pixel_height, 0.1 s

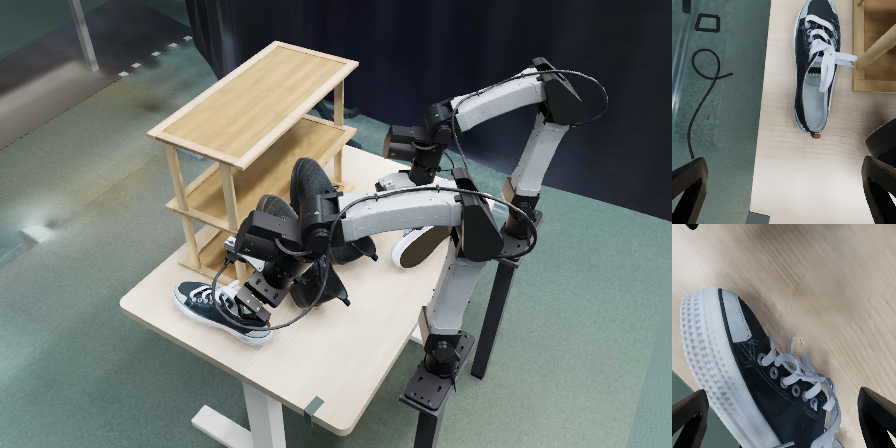R 177 940 1080, -18 98 -8, -37 1 93, 93. L -138 836 734, -47 85 23, 44 0 90, 98. Camera 1048, 0 67 74, 100 0 0

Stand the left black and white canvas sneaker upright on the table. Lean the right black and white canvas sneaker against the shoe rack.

R409210119492483496501 L248295188490501485500
